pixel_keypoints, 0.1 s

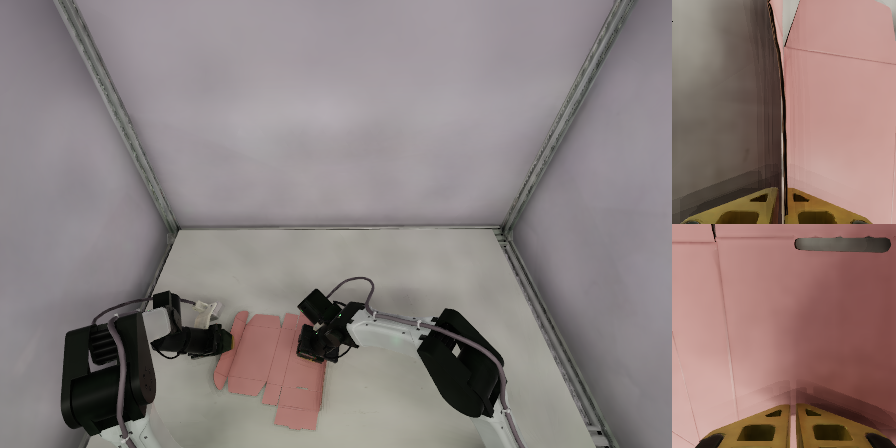R -78 334 860, -47 58 66, 87 41 26, 0. L -272 312 872, 59 35 73, 80 -34 -49, 1. Camera 861, 1 -70 -71

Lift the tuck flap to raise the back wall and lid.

R491670500466693500473697500 L354673500397679502394681498
